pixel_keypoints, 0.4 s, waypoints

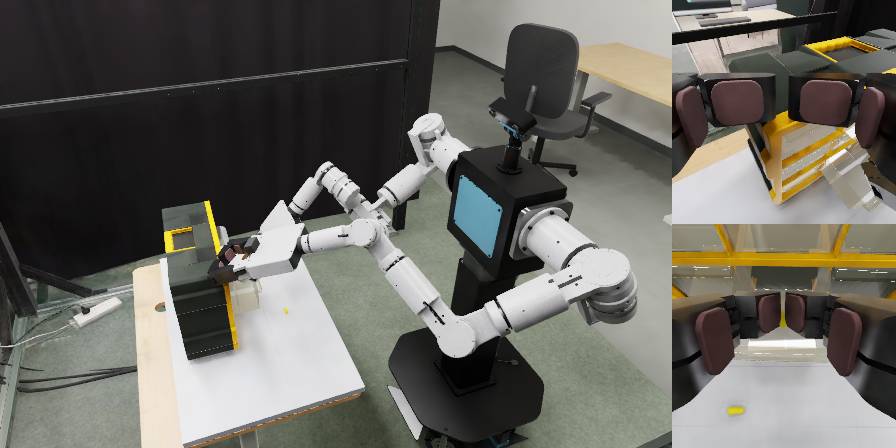R -304 179 1615, -61 75 25, -32 -52 80, 15. L -344 111 1345, -91 21 36, 20 -54 82, 0. Base. Camera 1174, 0 -83 -56

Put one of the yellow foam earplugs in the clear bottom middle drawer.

R426546503407592503405582503 L411549500375558500372565500 B500500500
